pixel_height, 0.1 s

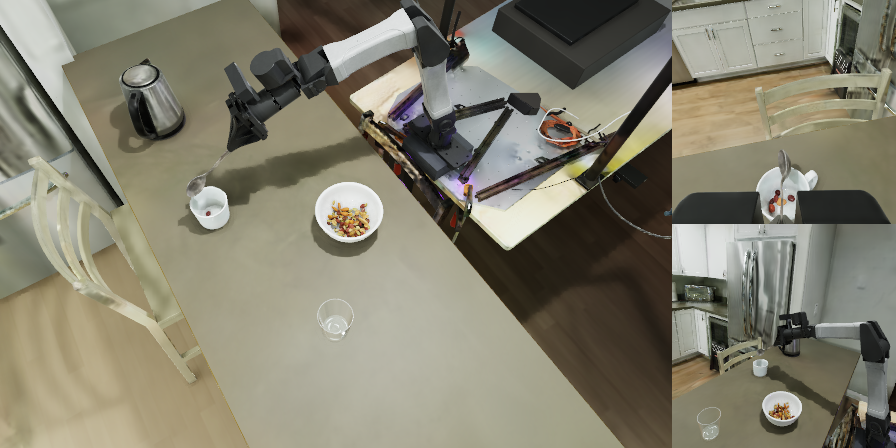R -232 873 710, -83 40 -40, -40 10 91, 1. Camera 1094, 0 86 51, 100 0 0

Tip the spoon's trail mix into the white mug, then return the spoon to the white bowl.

R240148204482496471499
